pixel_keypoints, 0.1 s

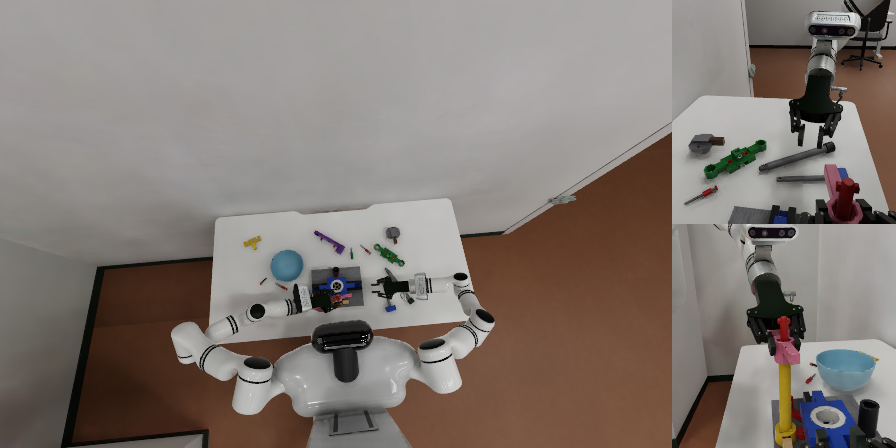R 159 261 1215, -95 12 30, -2 -95 33, 22. L 5 290 1167, 84 -2 54, 24 91 -34, 28. Camera 1396, -1 -36 -93

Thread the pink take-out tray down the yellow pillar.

R569593500539602502539590498 L475619522502616525501608516
